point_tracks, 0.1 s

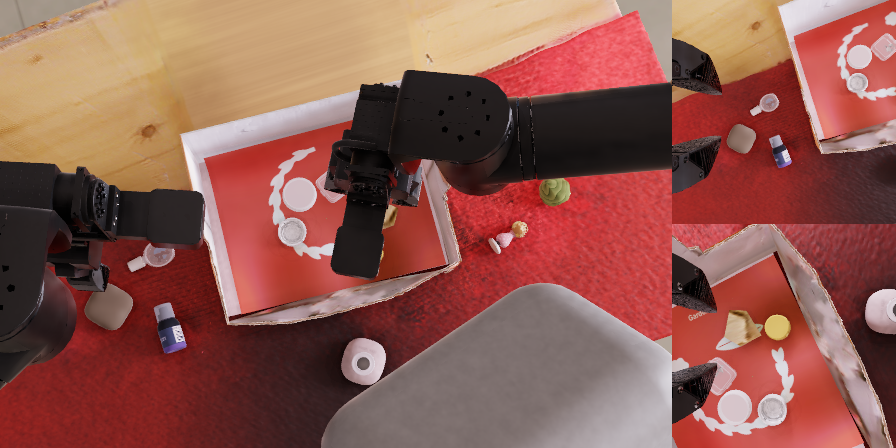R 43 -36 1123, 1 18 98, -98 -19 4, 51. L -243 25 987, -1 19 98, -6 98 -19, 42. Camera 1158, 0 -19 -98
0: (375.2, 169.5, 1.005)
1: (400.8, 199.2, 1.121)
2: (342.5, 188.1, 1.124)
10: (74.3, 226.2, 0.870)
11: (101.4, 276.8, 0.982)
12: (107.8, 218.9, 0.993)

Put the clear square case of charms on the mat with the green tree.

0: (359.5, 162.1, 1.004)
1: (382.7, 200.1, 1.119)
2: (331.3, 174.6, 1.125)
10: (74.1, 226.2, 0.870)
11: (101.4, 276.9, 0.982)
12: (107.7, 219.1, 0.993)
